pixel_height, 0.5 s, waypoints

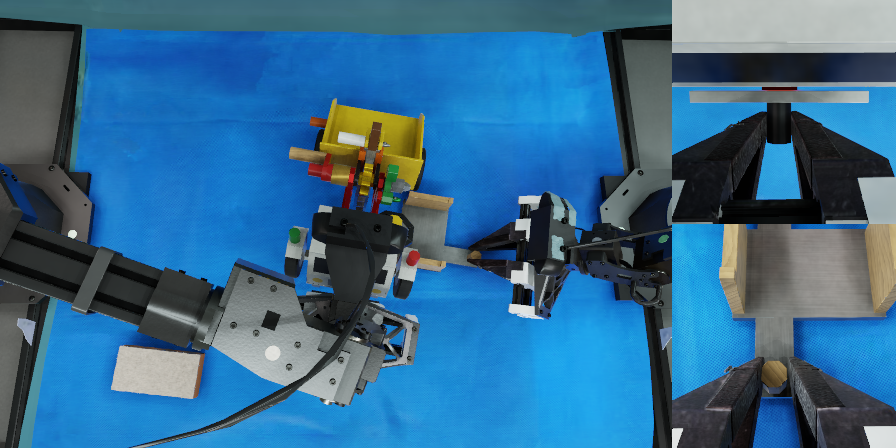R 201 626 102, -74 66 13, 17 0 98, 13. L 12 553 18, 2 98 20, 99 1 -17, 13. Camera 657, 1 97 23, 100 -1 0

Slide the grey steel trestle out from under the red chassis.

R507260026496500477487 L341316104500500499487
